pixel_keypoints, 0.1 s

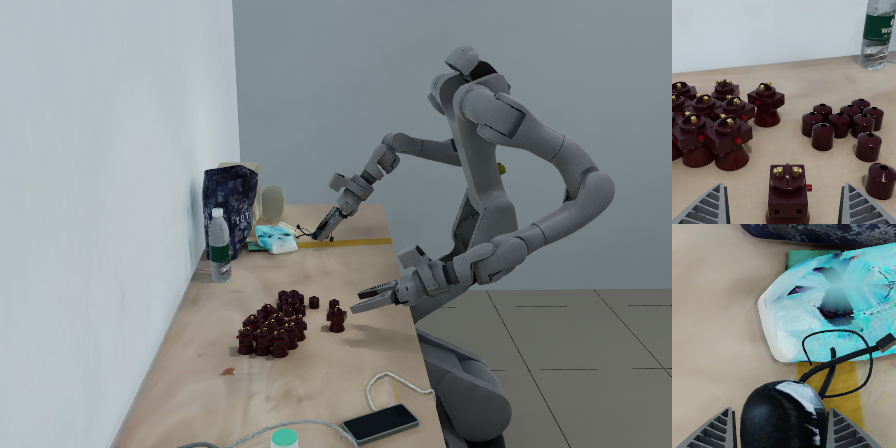R -53 33 2235, -64 75 16, -16 -34 93, 57. L 61 199 1681, -87 32 37, 26 -33 91, 71. Camera 853, 0 -94 -34

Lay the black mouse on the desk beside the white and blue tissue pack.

R509486505488530509486521501 L566596500528605498520626502
